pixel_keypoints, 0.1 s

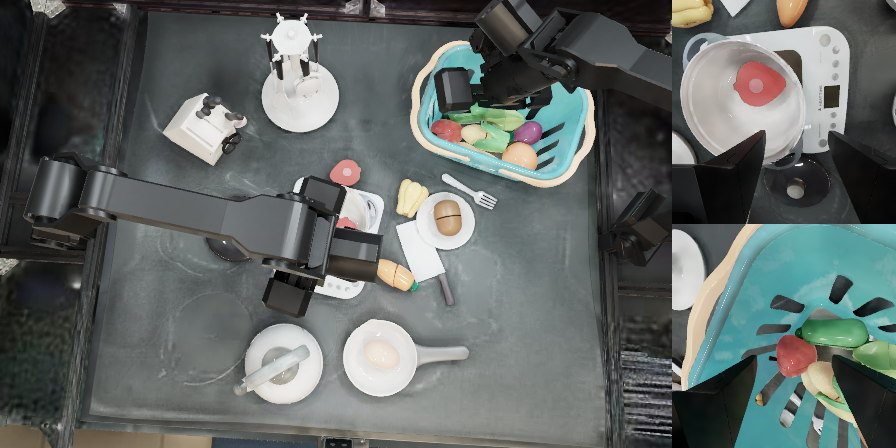R 207 -191 857, -35 8 93, 93 -13 35, 59. L -37 35 805, 8 6 99, -32 95 -4, 48. Camera 908, 0 -21 -98

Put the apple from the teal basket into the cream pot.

R679283500610322501649319499 L443517494457554493464491494
